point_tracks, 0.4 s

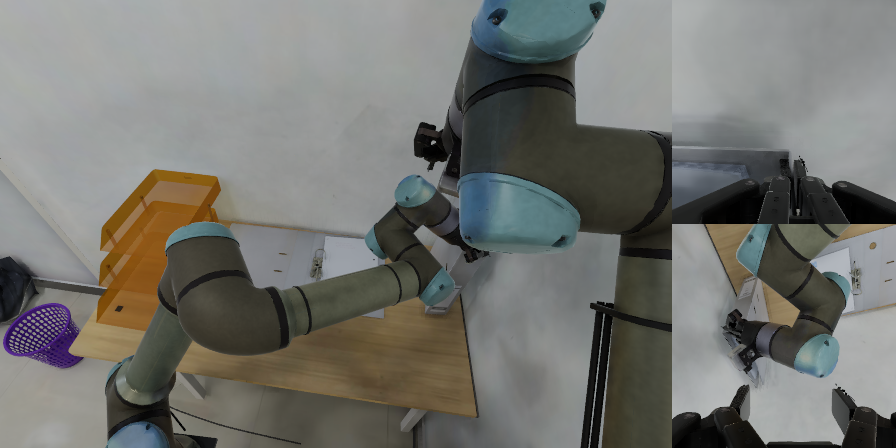R 190 -86 515, 17 18 97, -92 -32 22, 69. L 382 73 845, 73 47 50, -6 78 -63, 6. Camera 986, 4 -69 -73
0: (473.9, 136.2, 0.399)
1: (484.4, 177.9, 0.505)
2: (428.2, 161.9, 0.525)
10: (457.8, 231.1, 0.785)
11: (483.7, 256.1, 0.837)
12: (481.5, 247.9, 0.853)

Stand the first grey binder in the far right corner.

0: (473.9, 136.1, 0.399)
1: (484.3, 177.9, 0.505)
2: (428.1, 161.9, 0.525)
10: (457.1, 232.7, 0.789)
11: (482.5, 256.7, 0.844)
12: (480.8, 250.3, 0.856)
